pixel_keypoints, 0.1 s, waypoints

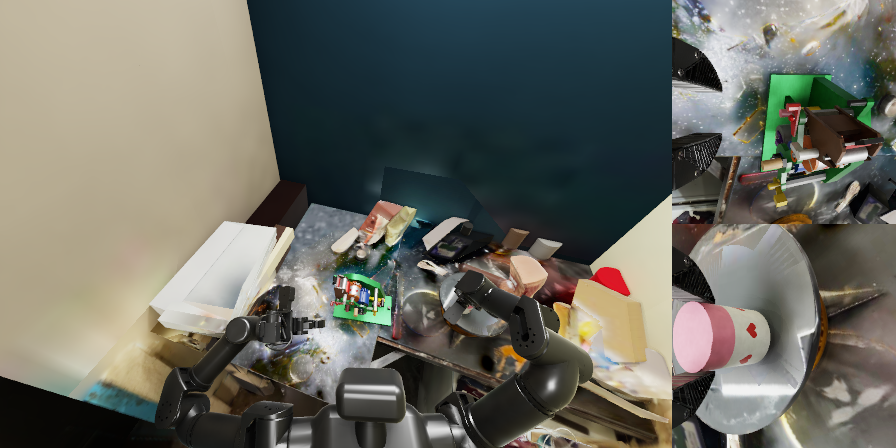R 546 312 1090, 38 37 85, -65 -54 52, 61. L -70 377 1001, 51 25 82, 86 -18 -48, 37. Camera 1192, 0 -70 -71

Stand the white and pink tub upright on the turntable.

R632609507635620517627610497 L462651500489648497474648503
